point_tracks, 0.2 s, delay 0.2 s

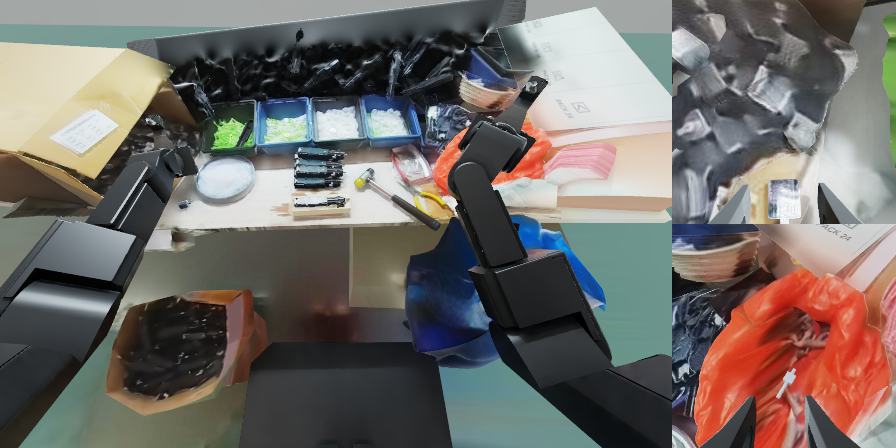R 325 -170 517, 55 -34 77, 77 55 -31, 28. L -403 -166 683, -19 -28 94, 97 -22 13, 36. Base. Camera 532, 0 -50 -87
0: (492.6, 145.6, 0.425)
1: (486.0, 134.4, 0.524)
2: (508.8, 145.0, 0.510)
10: (164.7, 164.7, 0.570)
11: (195.7, 160.0, 0.686)
12: (173.7, 163.9, 0.679)
base: (0.000, 0.000, 0.000)

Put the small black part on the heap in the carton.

0: (492.6, 145.6, 0.425)
1: (486.0, 134.4, 0.524)
2: (508.9, 145.0, 0.509)
10: (163.1, 166.7, 0.576)
11: (194.9, 162.2, 0.693)
12: (173.1, 166.5, 0.687)
base: (0.000, 0.000, -0.001)
